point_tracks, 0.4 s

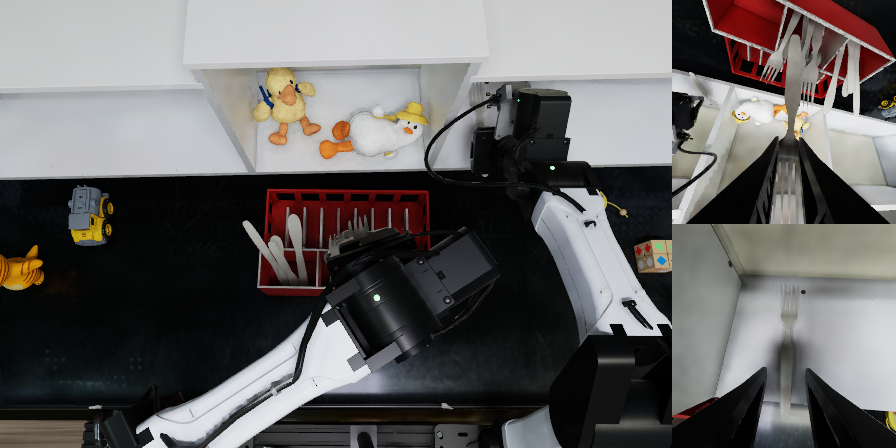R 254 -141 771, -1 -40 92, 100 -5 0, 36. L 34 24 607, -14 -34 93, -95 32 -2, 19. Camera 848, -2 -27 -96
0: (516.8, 158.3, 0.661)
1: (472.9, 139.8, 0.771)
2: (507.0, 138.2, 0.771)
10: (383.5, 285.1, 0.495)
11: (348.1, 247.5, 0.607)
12: (376.4, 238.1, 0.608)

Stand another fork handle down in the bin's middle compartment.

0: (516.8, 158.3, 0.661)
1: (472.6, 139.7, 0.771)
2: (507.3, 138.0, 0.771)
10: (384.3, 294.5, 0.568)
11: (347.7, 259.5, 0.676)
12: (370.4, 253.1, 0.681)
